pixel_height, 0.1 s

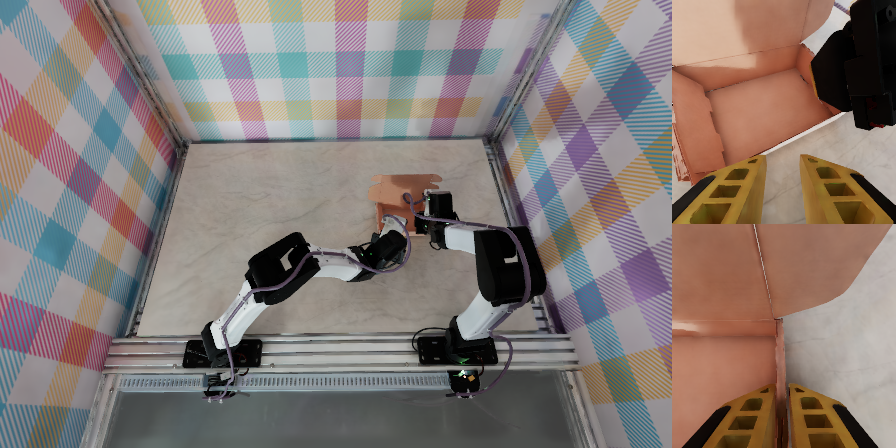R 269 930 557, 0 76 65, 100 0 0, 6. L 172 923 489, 47 53 71, 87 -14 -47, 23. Camera 963, -1 86 50, 100 1 0

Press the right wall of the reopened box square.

R425219033500500500497 L394237035498500503499
